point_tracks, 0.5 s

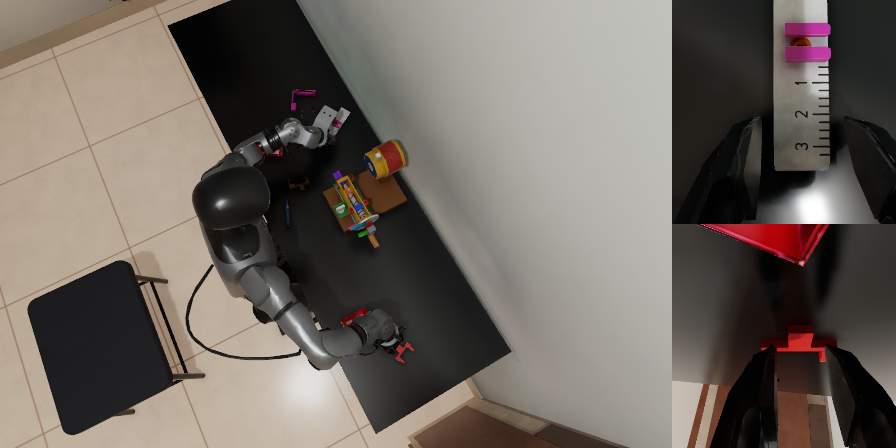R 166 336 1184, 36 53 77, 63 -74 22, 28. L -28 -283 1373, 29 -23 93, 85 50 -15, 49. Camera 1257, 0 -28 -96
0: (384.5, 330.9, 1.092)
1: (391.1, 353.0, 1.178)
2: (401.6, 338.9, 1.189)
10: (314.5, 136.8, 1.262)
11: (336.5, 140.4, 1.368)
12: (318.1, 130.3, 1.378)

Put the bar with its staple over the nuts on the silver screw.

0: (385.3, 332.2, 1.099)
1: (391.9, 353.9, 1.186)
2: (402.6, 339.5, 1.196)
10: (315.1, 136.6, 1.265)
11: (336.9, 140.2, 1.372)
12: (318.5, 130.1, 1.382)
